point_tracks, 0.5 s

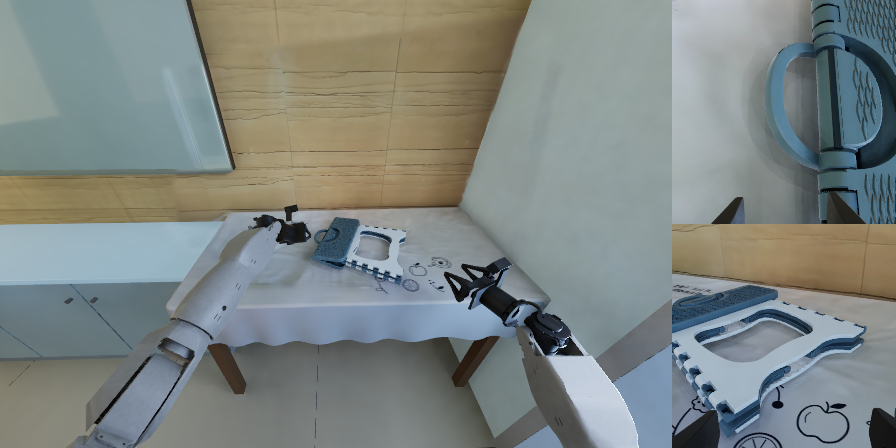R 339 134 628, -43 -45 78, 90 -23 37, 65. L -120 48 870, 44 17 88, 90 -14 -42, 35. Base. Camera 606, 0 -83 -55
0: (500.0, 302.8, 0.535)
1: (445.9, 276.7, 0.613)
2: (467.3, 267.2, 0.644)
10: (285.3, 232.1, 0.764)
11: (311.2, 235.5, 0.858)
12: (299.3, 237.2, 0.881)
base: (0.000, 0.000, 0.000)

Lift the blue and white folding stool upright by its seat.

0: (500.0, 302.8, 0.535)
1: (445.8, 276.7, 0.613)
2: (467.4, 267.1, 0.644)
10: (285.3, 232.0, 0.764)
11: (311.3, 235.4, 0.858)
12: (299.2, 237.1, 0.881)
base: (0.024, 0.000, 0.000)
